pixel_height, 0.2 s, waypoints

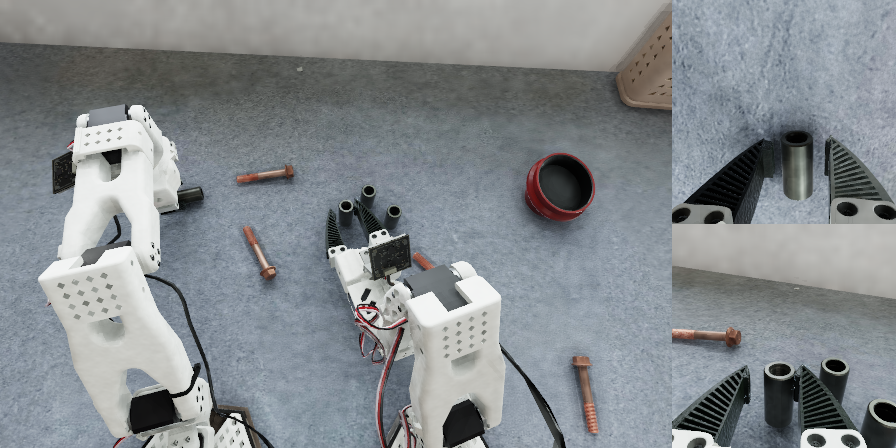R 31 414 198, -33 17 93, 94 1 34, 17. L -187 431 232, -1 100 6, -26 -6 96, 26. Camera 451, 2 91 40, 100 -2 0

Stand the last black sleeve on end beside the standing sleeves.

R354215033500500500483 L177193016499500500496
